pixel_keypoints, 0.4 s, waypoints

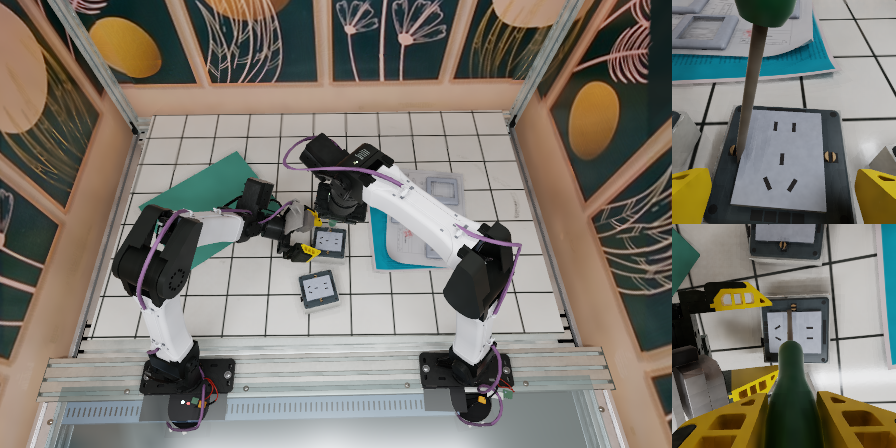R 0 -22 866, -14 26 96, 98 17 10, 24. L -48 33 982, 90 23 37, -3 88 -48, 74. Camera 933, 0 -49 -87

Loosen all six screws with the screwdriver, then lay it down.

R513457491498481494507485491 L436507519480552518482499524
